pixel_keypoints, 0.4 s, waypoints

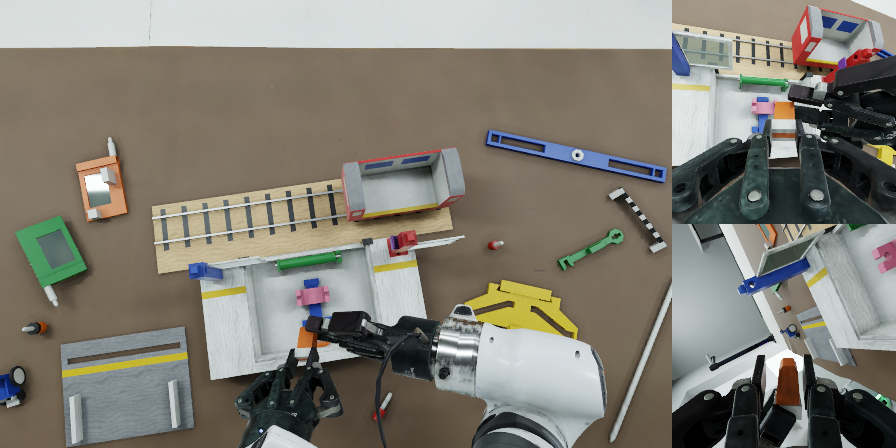R -24 147 647, -91 -8 41, 31 53 79, 30. L -44 182 625, 18 -46 87, 96 -13 -27, 26. Camera 873, 1 -15 -99

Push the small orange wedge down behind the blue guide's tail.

R697657395599624470614645453 L447744553479688571466691557
